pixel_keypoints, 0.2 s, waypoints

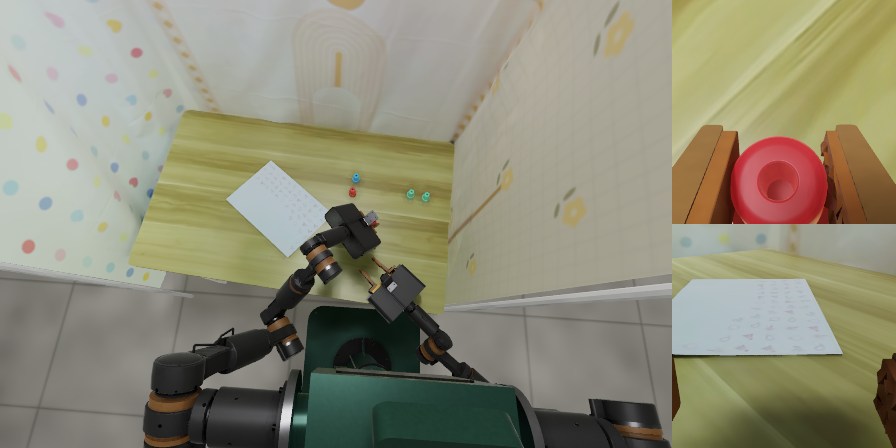R 96 123 947, -70 -69 21, 72 -67 20, 42. L 107 -6 956, 59 -19 79, 56 80 -22, 17. Camera 1042, 0 -28 -96

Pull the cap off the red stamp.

R564609500 L526489523548481524544473520
